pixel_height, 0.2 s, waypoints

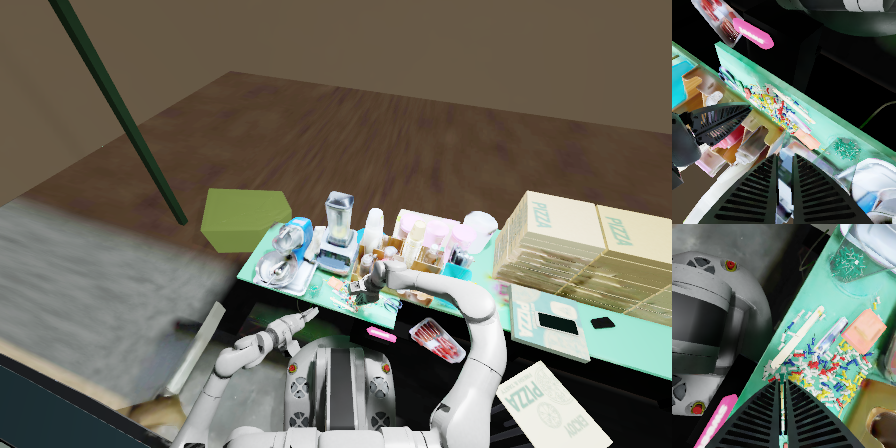R 109 1164 611, -23 96 14, -18 -18 97, 4. L -83 1087 529, 54 52 67, -78 61 16, 15. Camera 1247, 1 73 68, 100 -1 0

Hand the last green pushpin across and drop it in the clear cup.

R355298100506482505496 L314311160500500500501
